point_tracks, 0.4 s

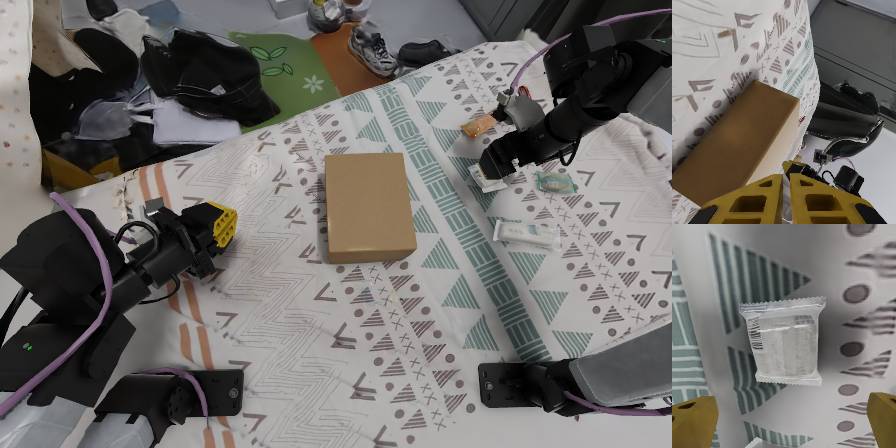R 334 -118 532, -1 20 98, 93 -35 9, 75. L -165 -13 420, 55 -54 64, -1 -77 -64, 3. Camera 551, 1 -29 -96
0: (557.2, 130.2, 0.415)
1: (485.9, 171.8, 0.528)
2: (528.9, 155.4, 0.537)
10: (152.4, 265.6, 0.344)
11: (226.4, 209.3, 0.413)
12: (230.5, 221.3, 0.428)

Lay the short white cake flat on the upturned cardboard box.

0: (528.6, 150.4, 0.473)
1: (471.0, 183.6, 0.587)
2: (507.7, 168.6, 0.595)
10: (152.4, 265.6, 0.344)
11: (226.4, 209.3, 0.412)
12: (230.5, 221.4, 0.428)
